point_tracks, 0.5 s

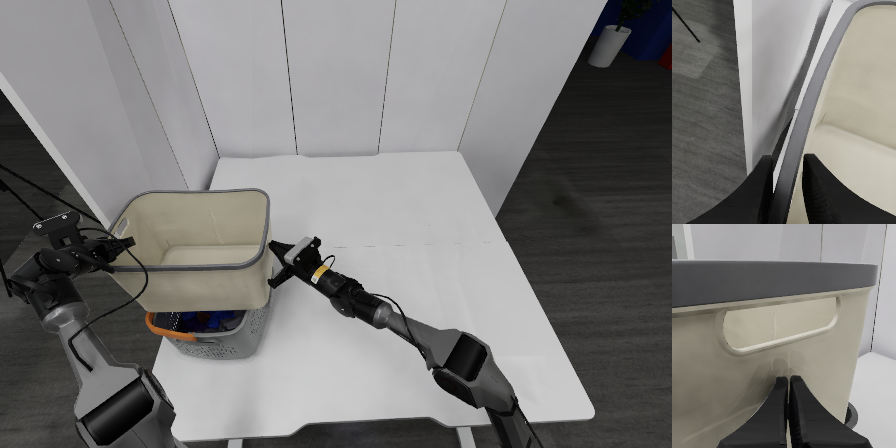R -150 55 810, -79 -46 40, 61 -57 55, 0. L -513 56 741, -20 -11 97, 92 -35 16, 16. Camera 968, 0 -68 -73
0: (311.9, 272.0, 0.762)
1: (271.5, 249.0, 0.804)
2: (277.4, 244.0, 0.815)
10: (76.7, 260.4, 0.625)
11: (114.8, 246.0, 0.744)
12: (98.2, 251.7, 0.739)

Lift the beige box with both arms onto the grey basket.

0: (311.8, 273.7, 0.765)
1: (271.6, 251.8, 0.810)
2: (277.4, 246.8, 0.821)
10: (80.8, 257.9, 0.623)
11: (115.4, 243.8, 0.741)
12: (106.3, 246.9, 0.738)
